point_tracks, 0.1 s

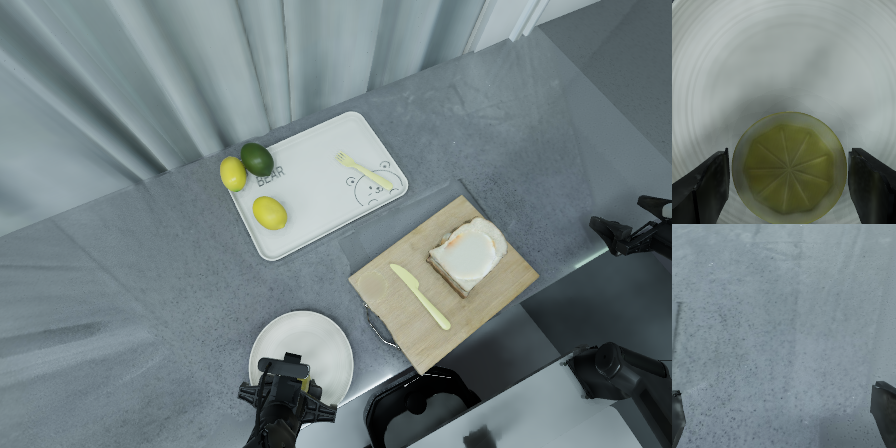R 517 -21 659, -31 -51 80, 93 -36 13, 99. L -74 280 641, 5 0 100, 98 20 -5, 56. Camera 763, 0 -35 -94
0: (694.2, 250.2, 0.563)
1: (594.2, 224.2, 0.651)
2: (648.1, 201.1, 0.667)
10: (279.9, 418.6, 0.521)
11: (315.0, 387.5, 0.639)
12: (272.9, 377.7, 0.643)

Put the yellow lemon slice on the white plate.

0: (694.2, 250.3, 0.563)
1: (594.0, 224.3, 0.651)
2: (648.3, 201.0, 0.667)
10: (280.4, 415.4, 0.547)
11: (314.5, 386.3, 0.664)
12: (276.5, 378.1, 0.669)
